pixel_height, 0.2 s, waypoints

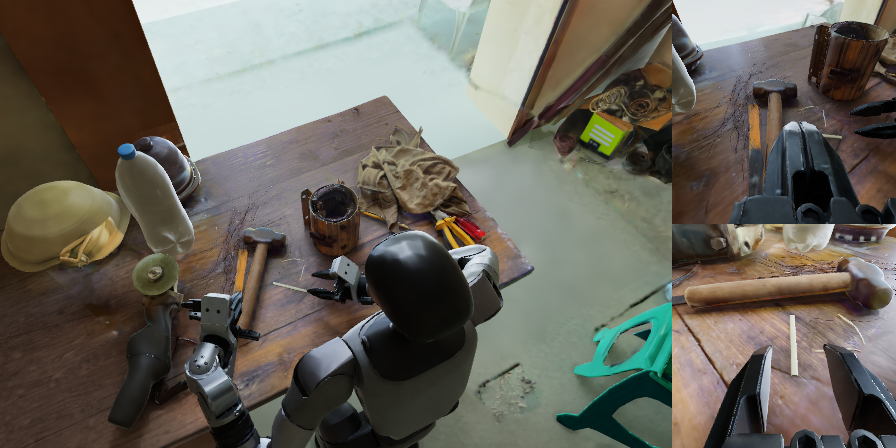R -50 923 491, -92 31 24, 25 0 97, 35. L -187 807 400, 19 30 94, 98 -1 -19, 0. Camera 973, 0 82 58, 100 0 0

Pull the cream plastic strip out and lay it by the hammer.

R316281064500501501499 L238297166500501500500
